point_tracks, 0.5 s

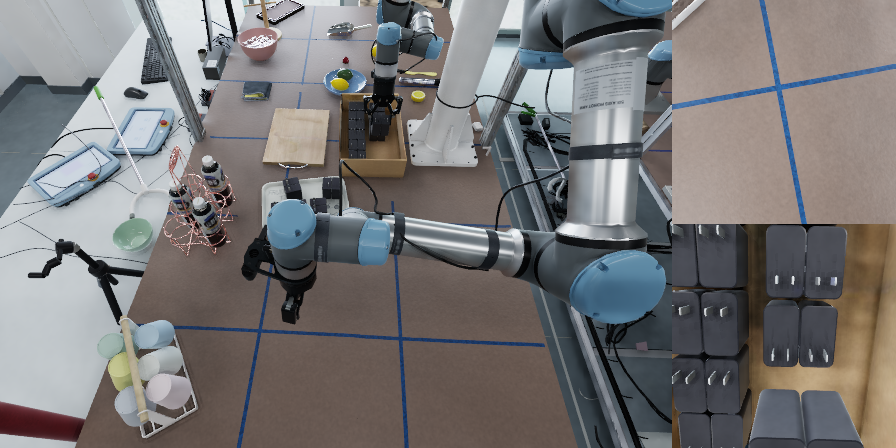R 168 -382 1334, 0 76 65, 100 2 -2, 65. L -80 167 802, -4 54 84, 24 -81 54, 87. Camera 1008, 0 -57 -82
0: (383.7, 90.4, 1.256)
1: (369.5, 122.2, 1.335)
2: (392.1, 122.6, 1.334)
10: (297.6, 275.3, 0.702)
11: (307.2, 276.6, 0.831)
12: (293.2, 320.4, 0.774)

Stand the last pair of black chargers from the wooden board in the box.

0: (382.3, 102.5, 1.295)
1: (373.7, 132.8, 1.374)
2: (385.4, 133.0, 1.373)
10: (297.6, 275.3, 0.702)
11: (307.3, 276.6, 0.831)
12: (293.2, 320.5, 0.774)
